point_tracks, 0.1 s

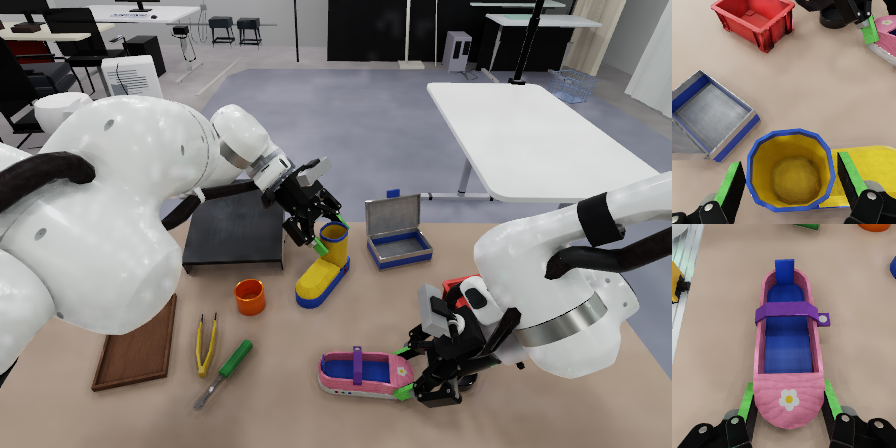R 105 252 617, -73 52 45, 4 -62 78, 59. L 0 38 792, 66 75 9, -50 52 -69, 85. Camera 599, 1 -79 -61
0: (462.5, 348.7, 0.563)
1: (401.5, 398.8, 0.586)
2: (397.2, 354.1, 0.648)
10: (298.5, 199.4, 0.782)
11: (323.0, 256.1, 0.757)
12: (347.7, 228.7, 0.828)

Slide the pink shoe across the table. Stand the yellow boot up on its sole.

0: (462.5, 348.7, 0.563)
1: (400.3, 386.6, 0.602)
2: (398.2, 364.6, 0.633)
10: (293.9, 192.2, 0.776)
11: (318.3, 249.0, 0.751)
12: (343.5, 222.3, 0.823)
